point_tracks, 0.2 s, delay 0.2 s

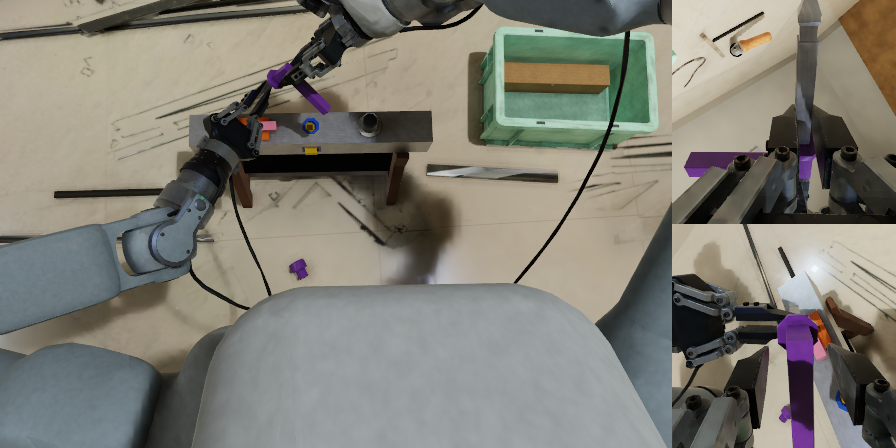R -69 -225 787, -69 27 67, 27 -77 58, 41. L -110 -212 821, 44 -82 38, -68 -58 -45, 10. Camera 1196, 0 -16 -99
0: (345.8, 31.8, 0.706)
1: (282.8, 85.7, 0.770)
2: (295.8, 61.2, 0.805)
10: (225.5, 146.5, 0.775)
11: (258.1, 81.3, 0.814)
12: (272.3, 94.5, 0.828)

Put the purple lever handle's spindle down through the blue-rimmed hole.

0: (344.6, 32.6, 0.708)
1: (286.4, 77.7, 0.783)
2: (290.7, 69.7, 0.795)
10: (225.5, 146.5, 0.776)
11: (260.4, 83.5, 0.816)
12: (270.0, 92.4, 0.826)
